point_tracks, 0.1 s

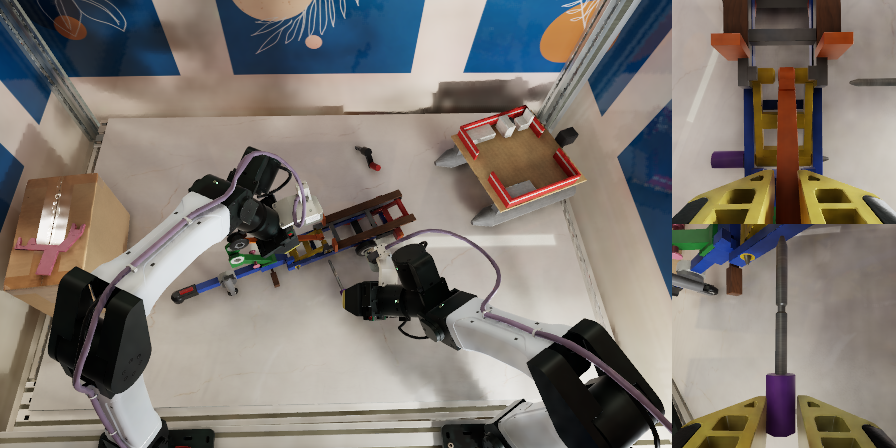R 25 144 881, -76 8 64, 65 10 75, 14. L -87 27 886, 40 29 87, 39 80 -45, 10. Camera 905, 0 -48 -88
0: (402.3, 300.7, 0.804)
1: (343.4, 299.1, 0.868)
2: (354.4, 298.7, 0.894)
10: (256.7, 219.3, 0.781)
11: (293.8, 244.3, 0.879)
12: (288.4, 231.5, 0.892)

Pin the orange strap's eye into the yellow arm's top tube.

0: (402.2, 300.8, 0.803)
1: (345.7, 299.0, 0.873)
2: (352.2, 298.8, 0.888)
10: (257.7, 221.1, 0.791)
11: (293.8, 242.8, 0.891)
12: (290.2, 234.4, 0.900)
